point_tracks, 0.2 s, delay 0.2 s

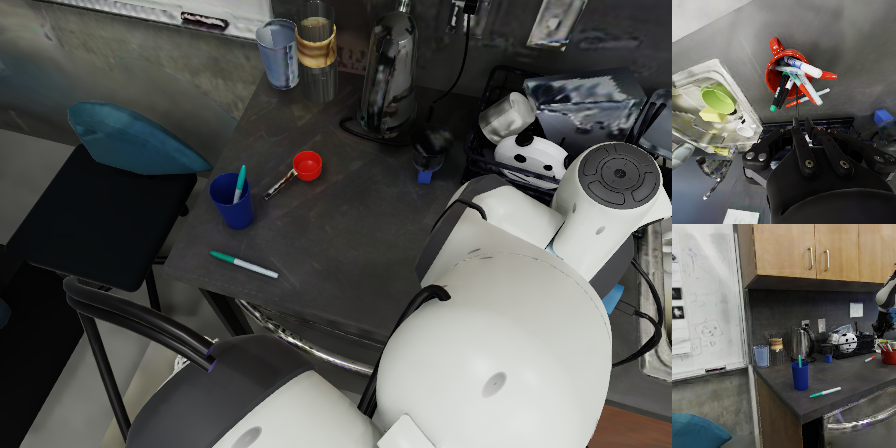R 364 27 758, 30 21 93, -81 -45 36, 18. Camera 836, -2 -50 -86
0: (580.3, 225.2, 0.646)
1: (578.8, 246.9, 0.751)
2: (555.1, 235.8, 0.765)

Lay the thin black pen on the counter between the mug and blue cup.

0: (581.7, 225.5, 0.648)
1: (580.6, 247.6, 0.752)
2: (556.8, 236.6, 0.766)
